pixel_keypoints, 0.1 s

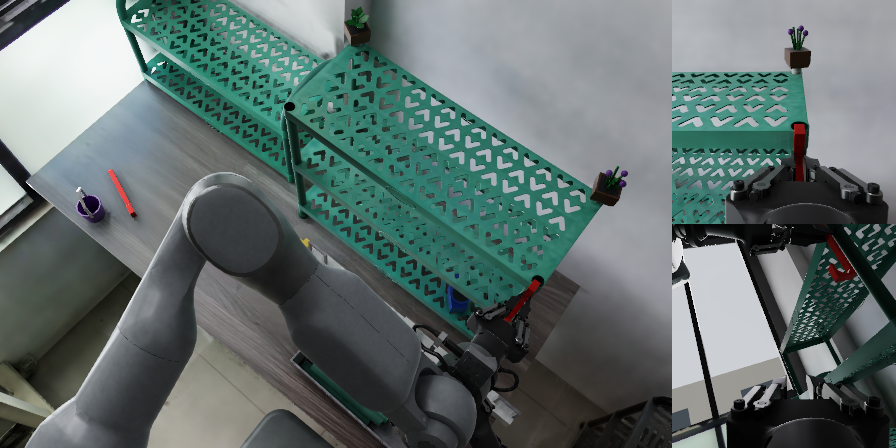R 198 255 1090, -44 -90 -7, 73 -40 56, 24. L 293 115 957, 59 -46 66, 77 58 -28, 11. Camera 1320, 0 -43 -90

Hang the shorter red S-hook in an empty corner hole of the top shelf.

R639802500 L654679500702626496672595503
